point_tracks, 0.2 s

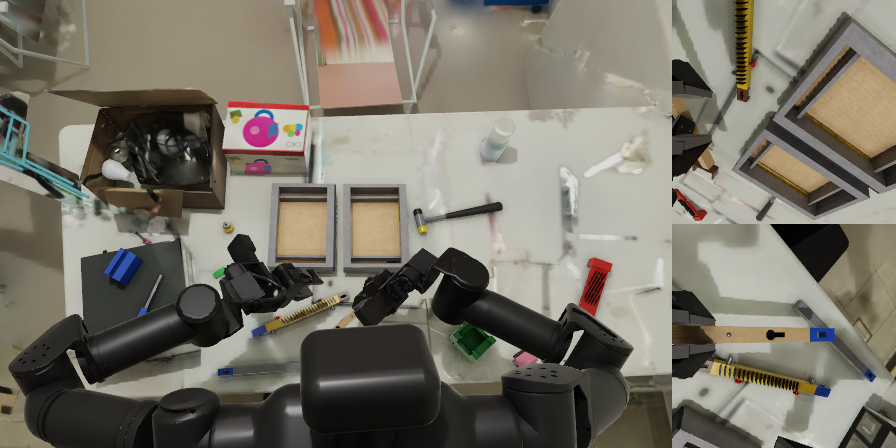R 60 189 1206, -47 45 76, -64 -77 5, 16. L -54 134 1169, 57 7 82, 61 -71 -36, 32. Camera 1308, -1 -33 -94
0: (391.6, 288.9, 1.115)
1: (367.5, 313.9, 1.205)
2: (357.2, 301.5, 1.207)
10: (275.1, 286.3, 1.070)
11: (318.3, 277.1, 1.160)
12: (304.2, 293.0, 1.178)

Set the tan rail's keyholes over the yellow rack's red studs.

0: (390.7, 280.8, 1.101)
1: (363.4, 301.4, 1.194)
2: (357.1, 295.2, 1.193)
10: (272.3, 283.1, 1.064)
11: (318.5, 274.5, 1.148)
12: (303.1, 287.6, 1.172)
